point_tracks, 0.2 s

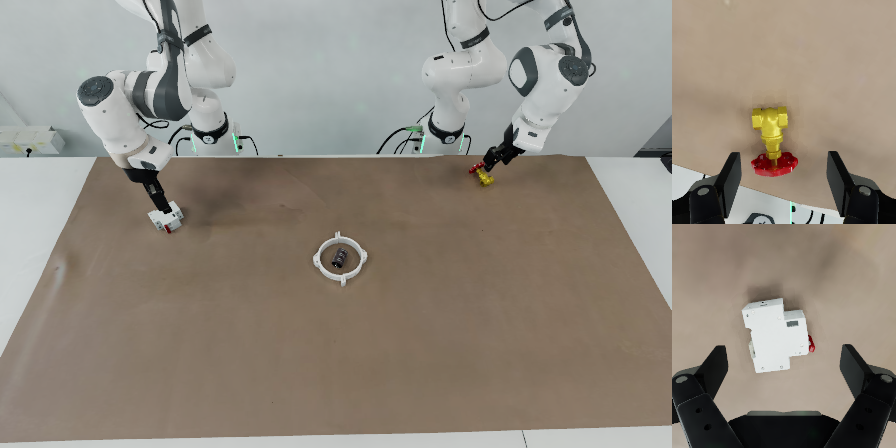R -456 -61 1000, 1 56 83, 52 71 -48, 87. L 462 -171 1093, -10 45 89, -90 34 -27, 64. Camera 885, 2 -58 -82
0: (143.6, 170.1, 0.901)
1: (157.3, 187.4, 1.026)
2: (169.4, 215.0, 0.974)
10: (518.0, 137.7, 0.986)
11: (484.7, 169.2, 1.082)
12: (507.6, 160.5, 1.104)

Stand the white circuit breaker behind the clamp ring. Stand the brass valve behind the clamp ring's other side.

0: (144.5, 174.3, 0.924)
1: (154.2, 192.6, 1.046)
2: (170.4, 217.5, 0.998)
10: (516.5, 143.1, 1.018)
11: (483.8, 173.0, 1.113)
12: (504.8, 163.0, 1.139)
